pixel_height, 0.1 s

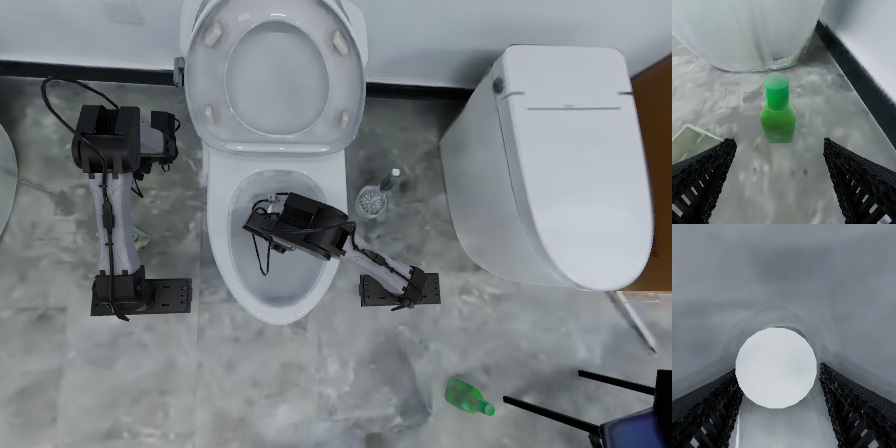R -1 1126 230, -1 88 47, 100 -2 6, 77. L -456 1082 392, -82 57 9, 11 0 99, 94. Camera 1309, 15 97 19, 99 -16 0

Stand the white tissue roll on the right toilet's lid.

R278215184502501501499 L124156226500500500501
